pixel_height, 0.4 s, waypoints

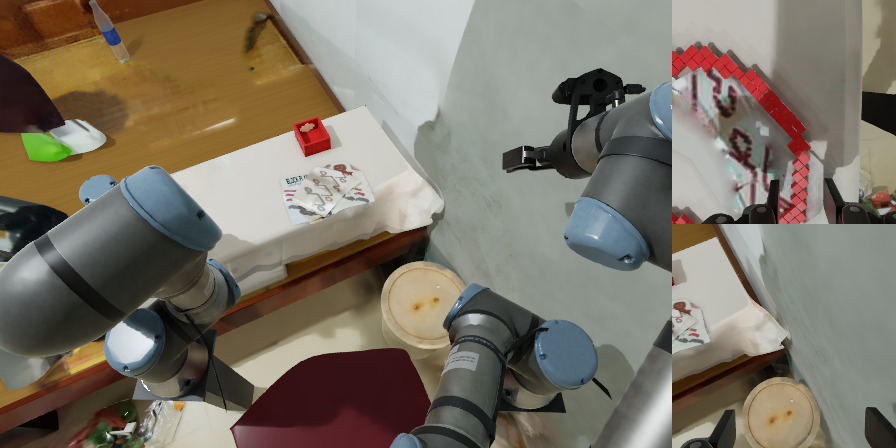R 331 535 424, -1 87 49, 100 3 -2, 87. L -484 938 449, 0 100 0, 36 0 -93, 33. Camera 963, -2 86 51, 100 2 0

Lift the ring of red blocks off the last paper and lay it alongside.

L163259019500499500501
